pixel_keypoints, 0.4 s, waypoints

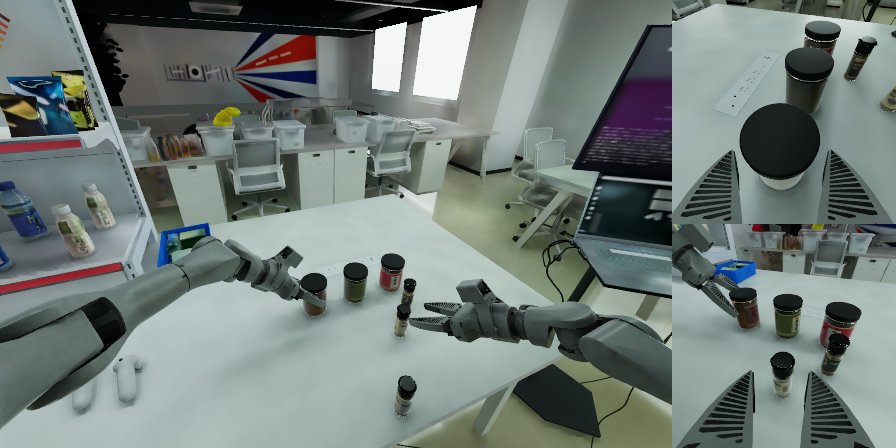R 236 250 752, -57 19 80, 73 -33 60, 69. L -83 227 887, 48 43 76, 67 38 -64, 115. Base. Camera 716, 1 -87 -49

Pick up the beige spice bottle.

R607646574561654562580627565 L438576437478611437451575450 B500500500
